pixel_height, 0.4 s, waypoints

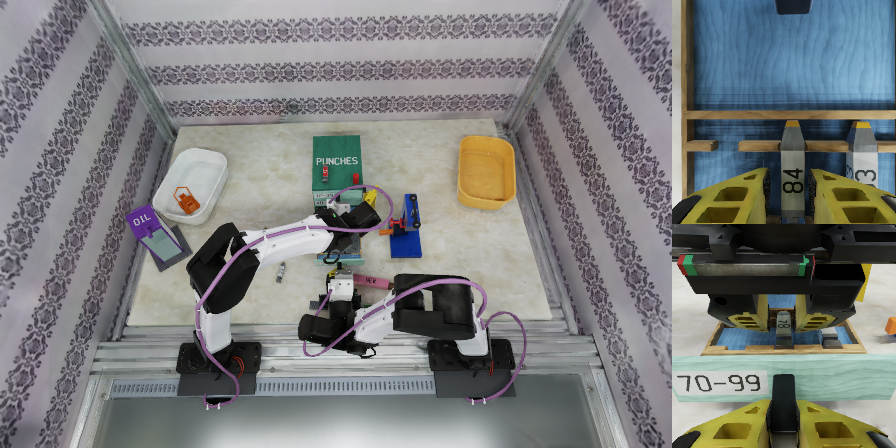R -8 894 358, -2 17 99, 100 0 2, 12. L -11 890 447, -2 90 43, 100 2 2, 21. Camera 957, -2 87 49, 100 2 0

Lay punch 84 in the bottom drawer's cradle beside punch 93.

R340273062500500500488 L337238093500500501499
